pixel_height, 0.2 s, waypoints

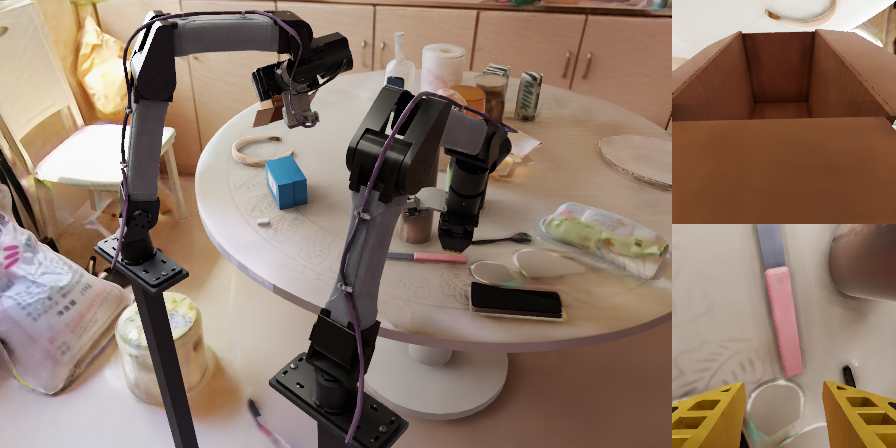R 220 657 895, -3 97 23, 25 -21 95, 44. L -117 467 1190, -28 48 83, -91 13 -38, 72. Camera 730, 0 57 82, 100 0 0

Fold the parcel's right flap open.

R453237073499501500499 L278083261475494480484
